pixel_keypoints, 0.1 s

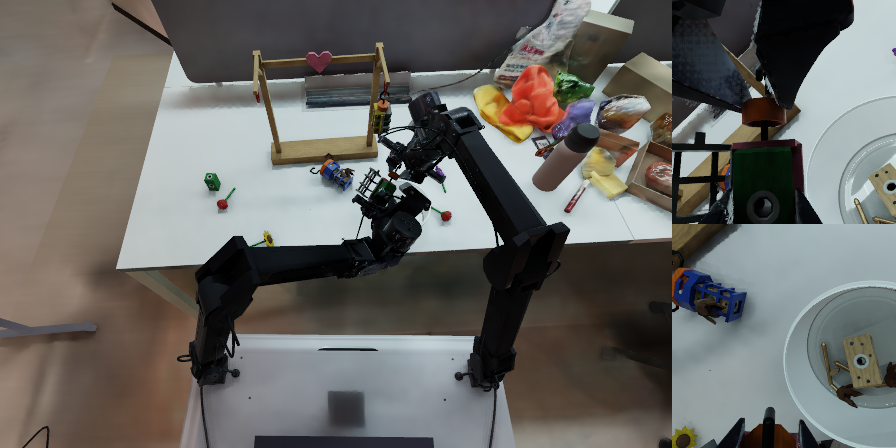R 143 -124 837, -30 19 94, 83 53 15, 25. L 117 -65 817, 11 -70 71, 79 50 37, 28. Camera 865, -1 -48 -87

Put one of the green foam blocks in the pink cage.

R586396500555419502562427497 L543509497555466497542452506
